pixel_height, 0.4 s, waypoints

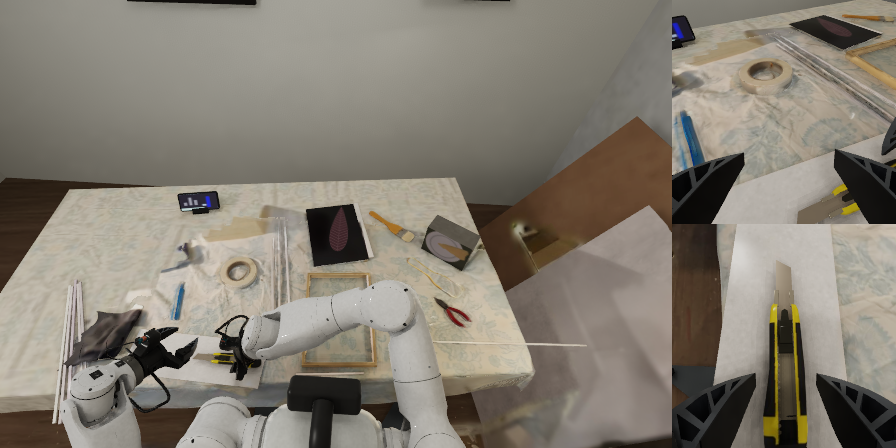R -277 1003 347, -49 86 11, 9 -7 99, 49. L -424 932 380, 35 57 74, 90 0 -43, 80. Camera 1056, 0 76 65, 100 0 0

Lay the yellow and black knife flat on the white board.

R246354078500500500501
